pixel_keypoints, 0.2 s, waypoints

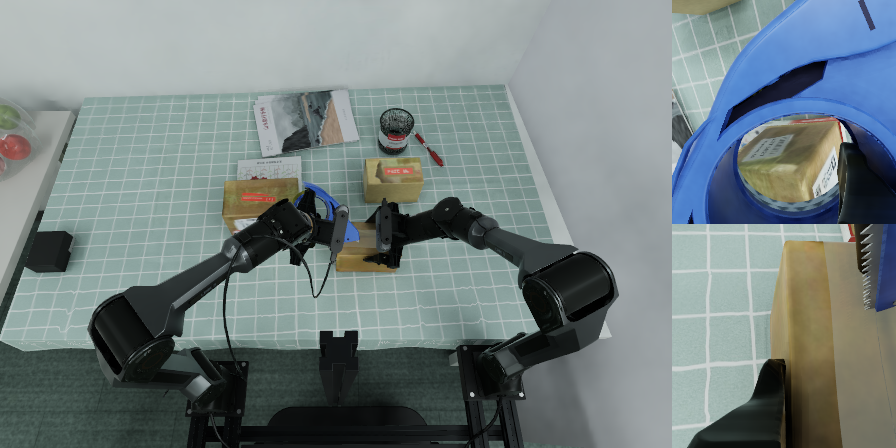R 75 39 883, -67 23 71, 4 -94 35, 81. L -56 12 818, 10 5 99, -20 98 -3, 18. Camera 891, 1 -46 -89

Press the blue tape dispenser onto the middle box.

R574508500532550505533502495 L463505503473518502476501502
